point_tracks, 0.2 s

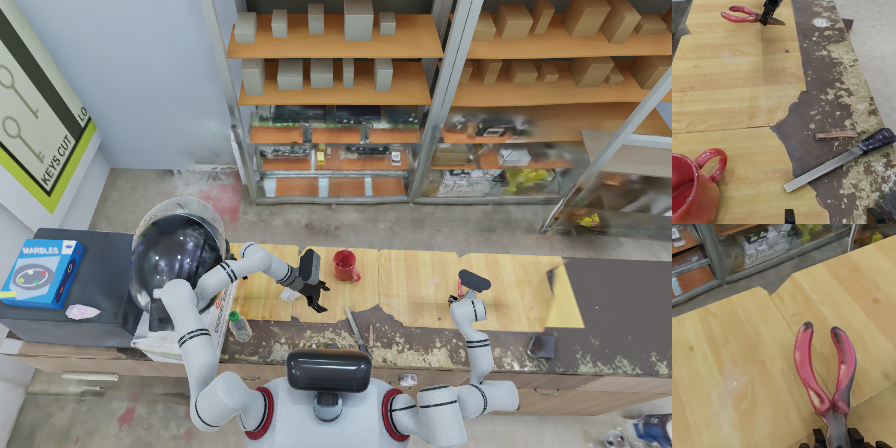R 431 272 1369, 22 11 97, 89 39 -24, 22. L -38 240 1267, 55 48 69, -10 85 -52, 62. Camera 1342, 1 -55 -83
0: (463.7, 305.5, 1.253)
1: (454.5, 299.9, 1.374)
2: (466.3, 305.2, 1.364)
10: (301.6, 284.7, 1.185)
11: (322.8, 311.1, 1.246)
12: (325.7, 286.8, 1.288)

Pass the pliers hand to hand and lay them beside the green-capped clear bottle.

0: (463.8, 305.6, 1.253)
1: (457.7, 301.3, 1.371)
2: (463.2, 303.8, 1.367)
10: (304.5, 282.4, 1.187)
11: (324.3, 310.1, 1.247)
12: (328.3, 285.9, 1.290)
